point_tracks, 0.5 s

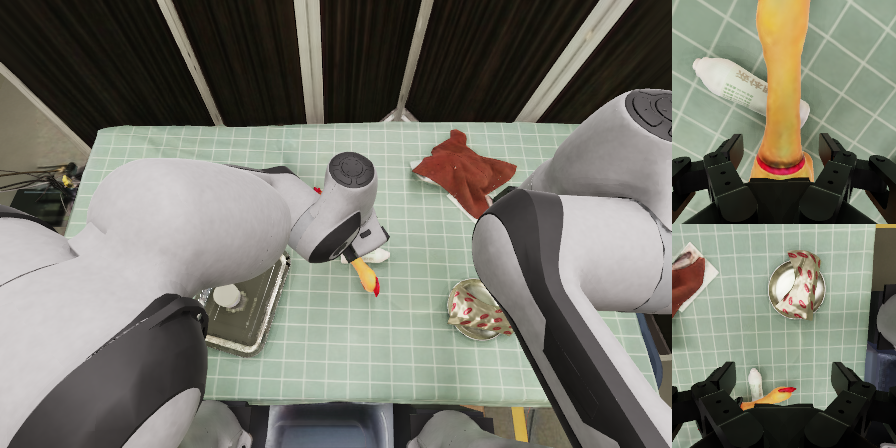R 252 46 576, -2 39 92, -7 92 -39, 85. L 23 41 842, 0 38 93, -86 47 -19, 68. Camera 848, 0 -37 -93
0: (533.2, 222.9, 0.465)
1: (490.9, 222.6, 0.596)
2: (497.9, 285.3, 0.555)
10: (347.7, 222.1, 0.731)
11: (329.7, 250.8, 0.833)
12: (362.0, 232.8, 0.850)

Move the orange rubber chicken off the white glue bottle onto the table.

10: (347.7, 222.1, 0.730)
11: (341.3, 244.3, 0.839)
12: (350.7, 239.1, 0.844)
